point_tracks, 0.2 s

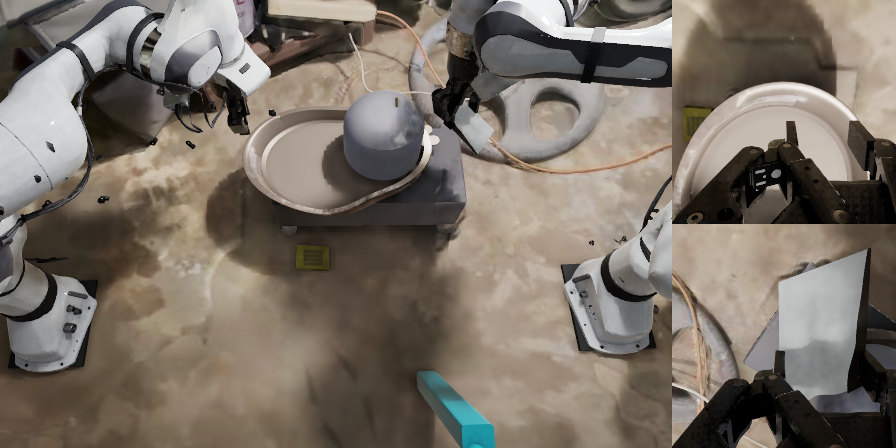R 240 -208 920, 11 51 85, -82 53 -22, 57. L -191 -213 994, 2 38 92, -9 -92 38, 45. Camera 1123, -2 -39 -92
0: (469.1, 65.9, 0.818)
1: (476.3, 105.9, 0.929)
2: (445.5, 125.4, 0.912)
10: (231.1, 83.2, 0.884)
11: (243.9, 108.1, 1.007)
12: (244.3, 134.3, 0.982)

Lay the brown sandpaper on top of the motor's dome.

0: (449.2, 57.7, 0.814)
1: (451.6, 103.0, 0.921)
2: (437.2, 113.3, 0.912)
10: (231.1, 83.2, 0.883)
11: (243.9, 108.1, 1.007)
12: (244.3, 134.4, 0.982)
